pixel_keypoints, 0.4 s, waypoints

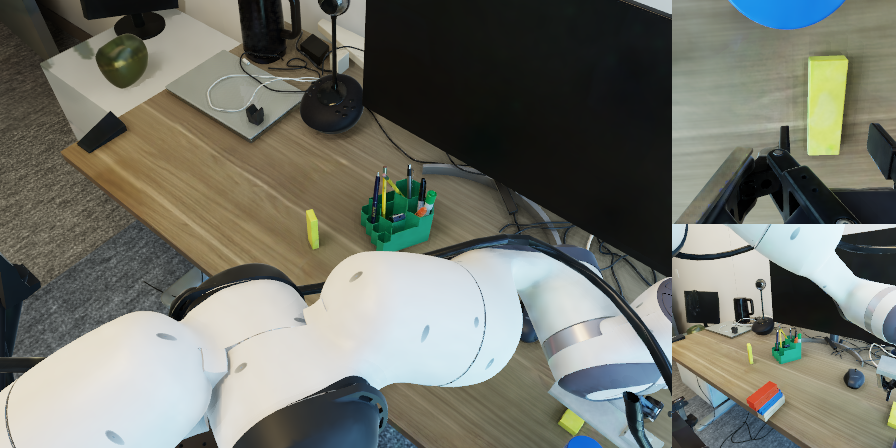R 402 271 852, 9 54 84, -72 -54 43, 60. Camera 887, 0 -63 -78

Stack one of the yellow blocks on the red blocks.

R769737536767795533724747530
